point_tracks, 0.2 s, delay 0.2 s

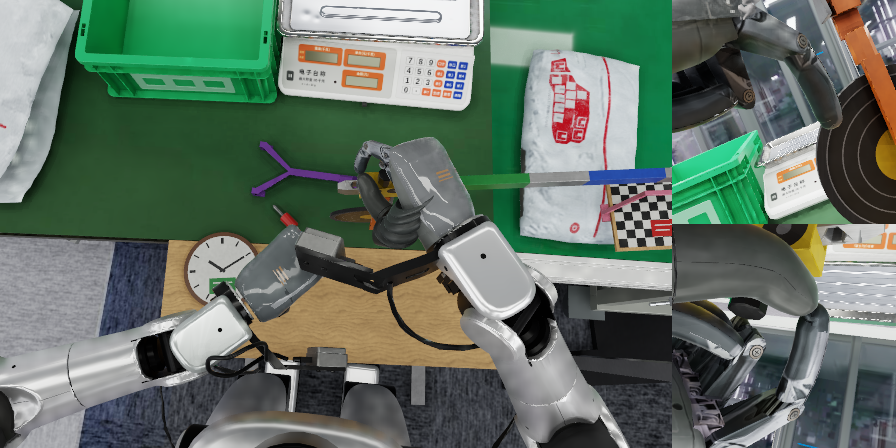R 24 -54 600, -35 -20 91, -4 -97 -23, 0, tips 59 148 86, 64 132 127, 26 100 80, 22 99 84, 8 124 87. L -24 56 749, 32 -34 88, -67 57 47, 67, tips 47 -113 134, 25 -157 151, -11 -109 87, -17 -112 85, -26 -133 88. Camera 908, 0 -20 -98
0: (409.6, 190.6, 0.491)
1: (358.2, 184.3, 0.603)
2: (357.6, 166.4, 0.598)
3: (0.059, 0.148, 0.086)
4: (0.064, 0.132, 0.127)
5: (0.026, 0.100, 0.080)
6: (0.022, 0.099, 0.084)
7: (0.008, 0.124, 0.087)
10: (283.2, 305.5, 0.643)
11: (298.5, 280.7, 0.770)
12: (339.9, 246.9, 0.729)
13: (0.047, -0.113, 0.134)
14: (0.025, -0.157, 0.151)
15: (-0.011, -0.109, 0.087)
16: (-0.017, -0.112, 0.085)
17: (-0.026, -0.133, 0.088)

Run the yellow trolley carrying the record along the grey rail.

0: (427.0, 191.6, 0.492)
1: (371.4, 184.8, 0.603)
2: (371.0, 167.0, 0.599)
3: (0.059, 0.148, 0.087)
10: (283.1, 305.4, 0.643)
11: (297.9, 281.2, 0.770)
12: (340.4, 246.3, 0.728)
13: (0.047, -0.114, 0.134)
